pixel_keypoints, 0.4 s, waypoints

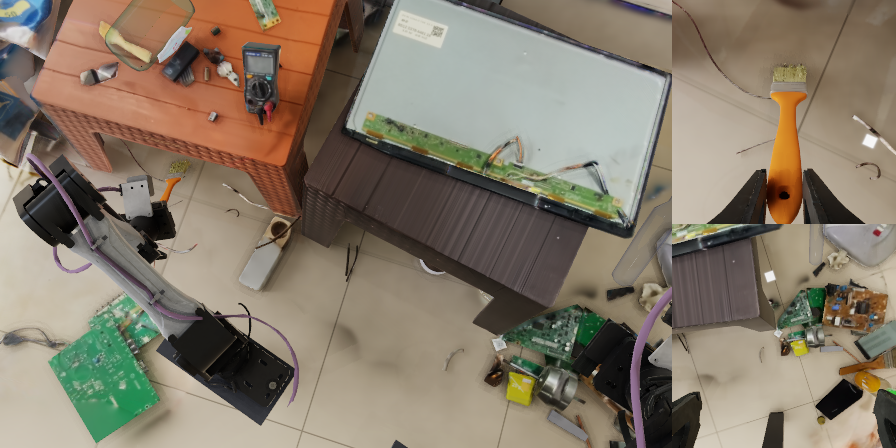R 348 160 728, 25 -14 96, 82 55 -13, 90. L -363 -35 1283, 4 -48 88, 98 -14 -13, 18. Camera 1021, 0 -25 -97

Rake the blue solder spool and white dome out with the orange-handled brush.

R824768500 L324520563354452527344448525
